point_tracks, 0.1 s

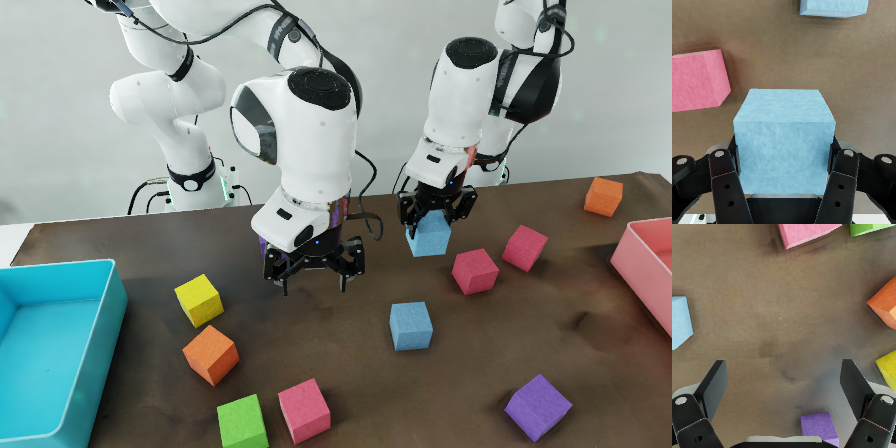R -35 106 685, -4 74 67, -99 4 -11, 87. L 175 15 813, -3 73 68, -99 9 -13, 61. Camera 728, 0 -72 -70
0: (314.9, 236.1, 0.604)
1: (347.4, 288.2, 0.691)
2: (280.3, 292.1, 0.679)
10: (440.5, 181.0, 0.731)
11: (407.6, 233.7, 0.808)
12: (448.8, 229.9, 0.818)

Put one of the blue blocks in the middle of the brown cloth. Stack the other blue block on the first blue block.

0: (292.0, 231.4, 0.598)
1: (330.4, 281.8, 0.687)
2: (262.6, 288.3, 0.676)
10: (436.4, 202.3, 0.707)
11: (414.9, 252.5, 0.788)
12: (436.6, 250.0, 0.793)
